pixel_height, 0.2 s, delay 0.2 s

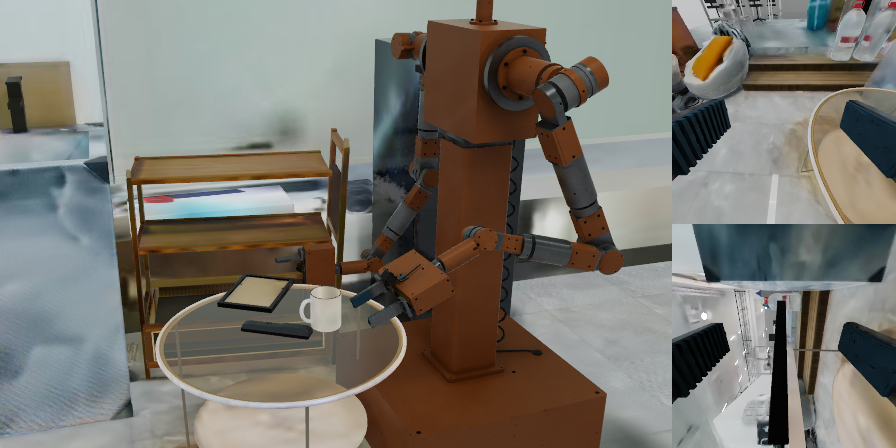R -161 916 2076, -97 1 -24, 0 100 1, 88. L 61 688 1386, -86 40 -32, -34 3 94, 88. Camera 921, 0 34 94, 100 0 0

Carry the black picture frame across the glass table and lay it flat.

R265277009498486500462
